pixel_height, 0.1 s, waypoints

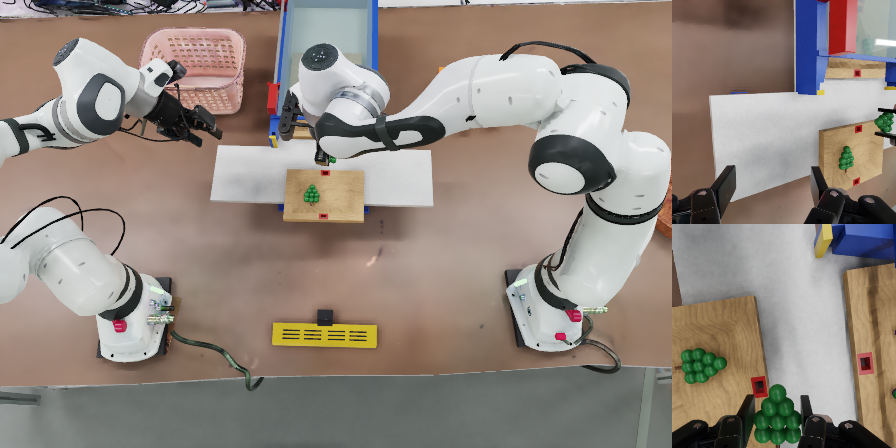R -38 1067 620, 1 100 -1, 16 1 99, 41. L -315 1000 627, 53 85 -2, 85 -53 -3, 66. Camera 1267, -1 93 38, 100 1 0

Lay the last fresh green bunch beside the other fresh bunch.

R333166206502568500501 L209138268500500501501
